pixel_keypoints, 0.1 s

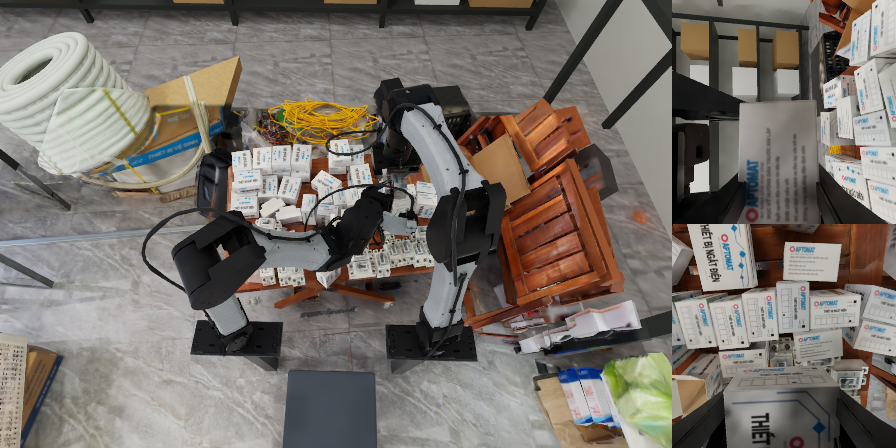R 133 -120 842, 1 38 92, 100 -7 1, 55. L 123 -81 823, 49 -65 58, -2 66 75, 31. Camera 869, 0 -48 -88

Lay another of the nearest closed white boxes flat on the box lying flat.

R563381498541426499568423500 L530498500549464508553433492
